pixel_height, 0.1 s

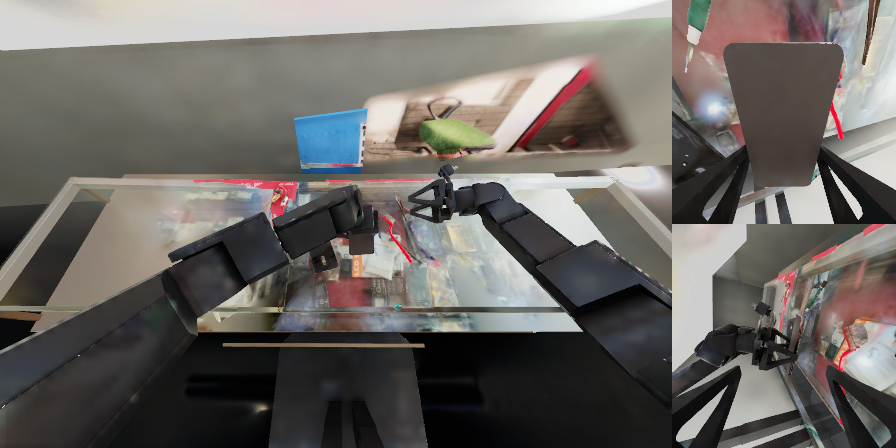R 200 470 335, -94 31 11, 33 92 20, 95. L 62 550 294, 30 95 -1, 95 -30 -5, 73. Base. Camera 611, -2 86 51, 100 2 0

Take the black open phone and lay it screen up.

R414205143500500500501 L362236052500500515459 B500500500
